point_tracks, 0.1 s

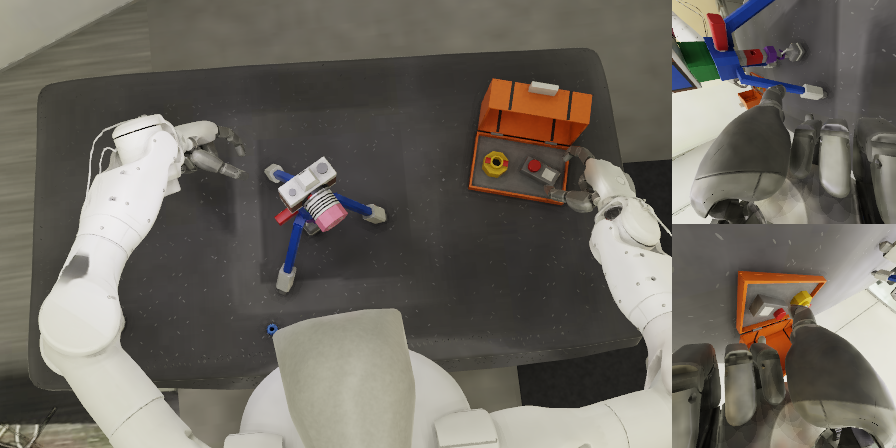R 435 -92 1547, -47 -7 88, -56 79 -24, 60, tips -54 -63 199, -52 -133 198, -23 -77 97, -4 -81 91, 15 -88 82. L -179 -106 1462, 62 52 60, -19 -64 75, 59, tips -50 65 200, -50 135 199, -21 75 100, -1 76 94, 18 83 84. Camera 1538, 0 -24 -97
0: (607.2, 177.4, 1.441)
1: (569.9, 160.5, 1.556)
2: (549.6, 192.7, 1.537)
3: (-0.054, -0.063, 0.199)
4: (-0.052, -0.133, 0.198)
5: (-0.023, -0.077, 0.097)
6: (-0.004, -0.081, 0.091)
7: (0.015, -0.088, 0.082)
10: (191.3, 127.9, 1.390)
11: (236.6, 154.0, 1.491)
12: (240.8, 178.9, 1.432)
13: (-0.050, 0.065, 0.200)
14: (-0.050, 0.135, 0.199)
15: (-0.021, 0.075, 0.100)
16: (-0.001, 0.076, 0.094)
17: (0.018, 0.083, 0.084)

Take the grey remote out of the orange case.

0: (605.8, 176.7, 1.442)
1: (569.7, 161.1, 1.559)
2: (550.1, 193.3, 1.541)
3: (-0.054, -0.062, 0.199)
4: (-0.052, -0.132, 0.198)
10: (191.3, 127.9, 1.390)
11: (236.6, 154.1, 1.491)
12: (240.8, 178.9, 1.433)
14: (-0.050, 0.136, 0.199)
